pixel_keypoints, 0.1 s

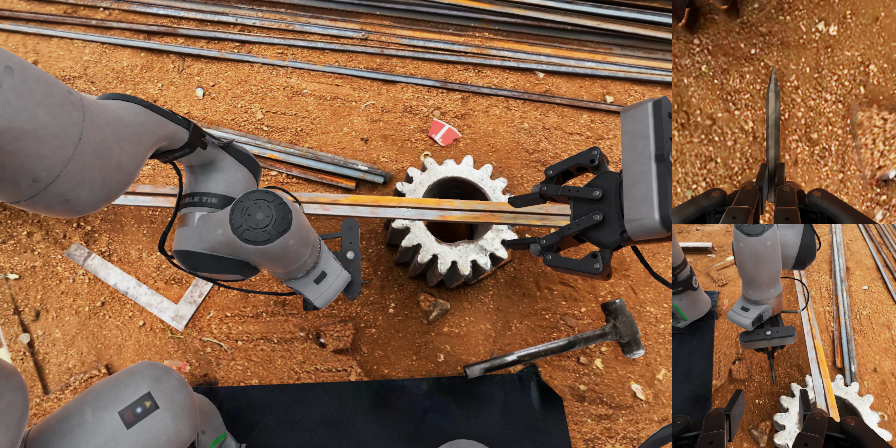R 211 -1 543, -68 13 72, 16 -93 32, 50. L -28 105 860, 17 33 93, 1 94 -33, 10. Camera 860, 0 -33 -94

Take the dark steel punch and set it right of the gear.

R799474500680544499682455501 L468562497483594499484578495
